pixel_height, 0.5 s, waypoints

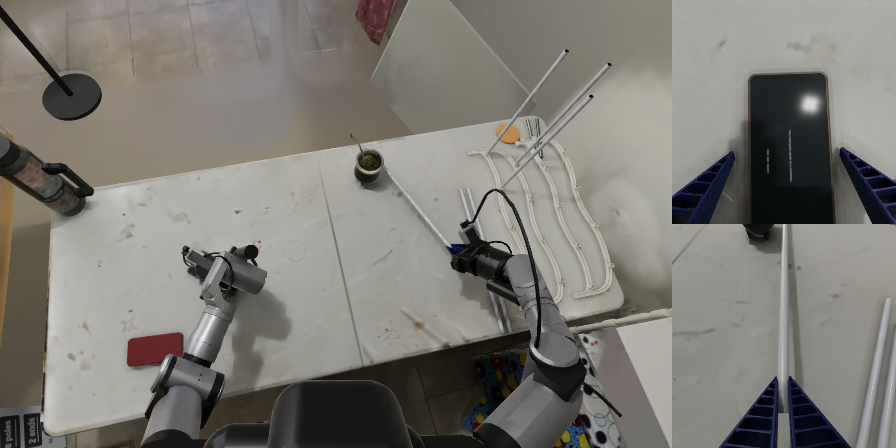R 402 1126 368, -38 73 57, 83 0 55, 11. L -295 1199 294, -44 87 23, 46 0 89, 103. Camera 1216, 5 93 36, 100 -5 0

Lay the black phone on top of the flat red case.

R450247090500500500489 L217273011500500500500
